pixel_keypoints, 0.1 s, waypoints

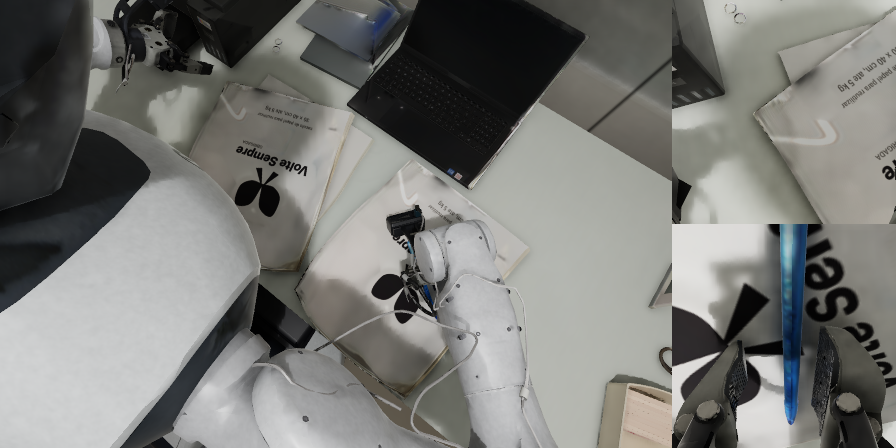R 174 115 813, -1 30 95, 96 -26 9, 38. L -278 -351 779, 65 -29 70, 61 75 -25, 120. Camera 843, 0 -31 -95

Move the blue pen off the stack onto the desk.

R598567504579586506588581501
